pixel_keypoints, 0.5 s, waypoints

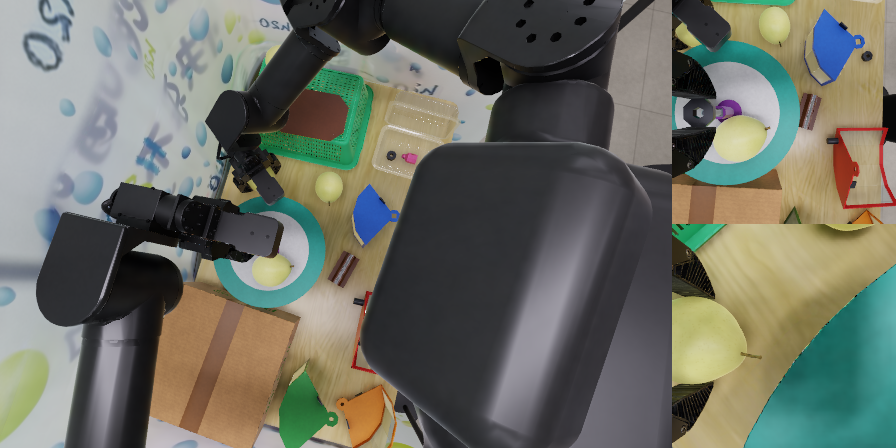R -205 -125 973, 0 16 99, -80 59 -10, 75. L -155 30 635, 20 20 96, -23 96 -15, 25. Camera 973, 0 -16 -99

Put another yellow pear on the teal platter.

R414406465437414469411442470 L371551488407570493410554487
